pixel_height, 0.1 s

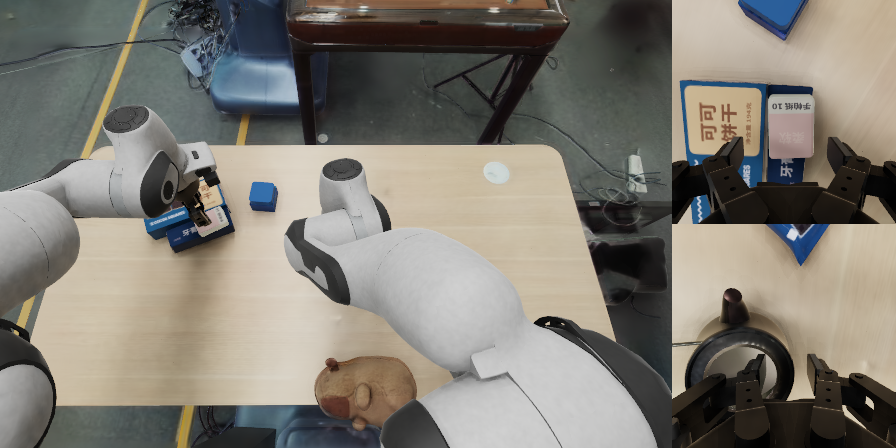R 16 844 255, 3 97 -23, 10 -23 -97, 38. L -329 777 376, 1 100 0, 45 0 -90, 74. Camera 892, 0 92 40, 100 1 0

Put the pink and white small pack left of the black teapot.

R345263055500500500499 L202210109500500500501
